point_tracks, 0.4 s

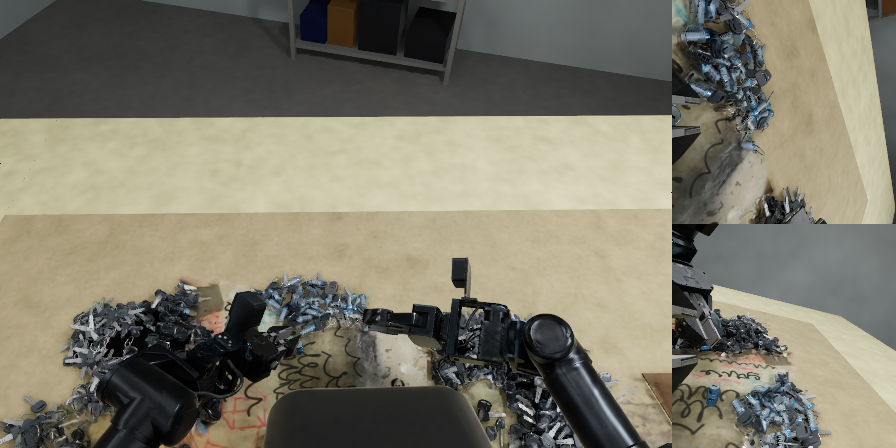R 67 174 919, -92 -3 39, 33 46 82, 29. L -88 214 959, 59 -9 80, 74 46 -49, 17. Camera 967, 1 -66 -75
0: (440.0, 328.5, 0.872)
1: (369.5, 316.6, 0.899)
2: (376.9, 324.8, 0.940)
10: (242.0, 357.5, 0.862)
11: (296.2, 344.0, 0.950)
12: (282.4, 332.7, 0.968)

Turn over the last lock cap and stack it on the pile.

0: (429.2, 327.8, 0.856)
1: (364.6, 326.9, 0.919)
2: (381.9, 325.7, 0.955)
10: (260.4, 352.8, 0.889)
11: (297.9, 348.6, 0.994)
12: (285.3, 340.3, 1.006)
